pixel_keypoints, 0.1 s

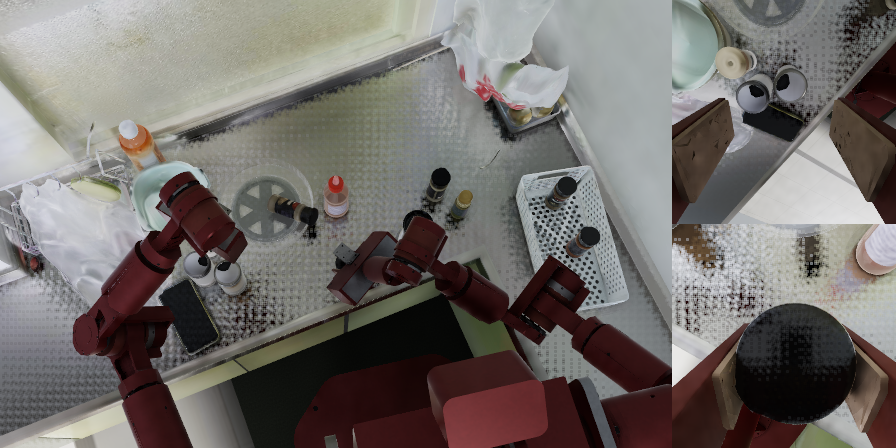R 19 81 1434, -32 0 95, 63 -74 22, 38. L -218 34 1288, 1 29 96, 84 51 -16, 53. Camera 1497, 0 -29 -96

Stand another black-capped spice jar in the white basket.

R538550469511552474518540469 L366499500394543500363513500
